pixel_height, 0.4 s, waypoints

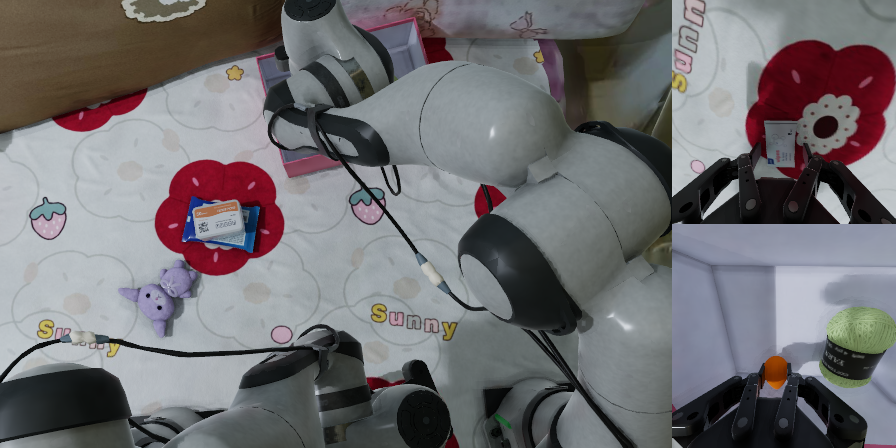R -10 1071 407, 7 99 -14, 97 -3 26, 36. L 38 1094 -84, -17 98 -7, 37 -1 -93, 70. Camera 1111, 0 97 22, 100 0 0

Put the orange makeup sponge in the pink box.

R329136035500500500520 L361419016500501499491
